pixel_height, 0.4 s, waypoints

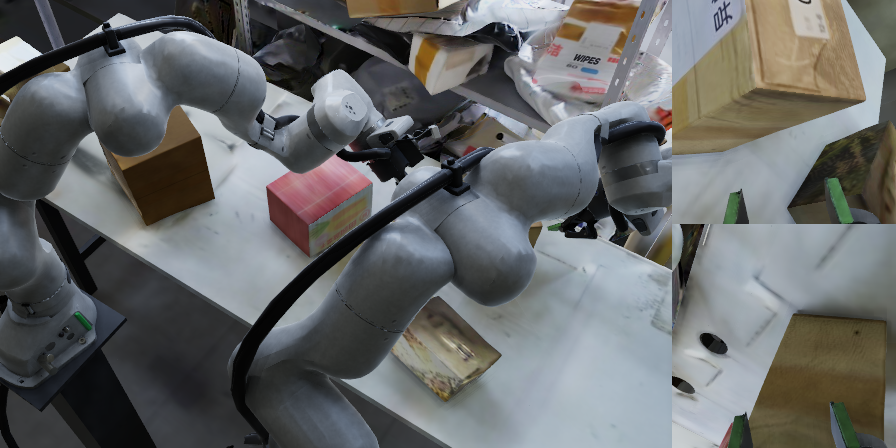R 442 1103 870, -46 82 34, 3 39 -92, 51. L 196 1097 858, 62 57 -54, 4 -71 -70, 51. Camera 1260, 0 79 61, 100 0 0

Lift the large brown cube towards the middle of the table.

R542226120500492499499 L441234120501492498501
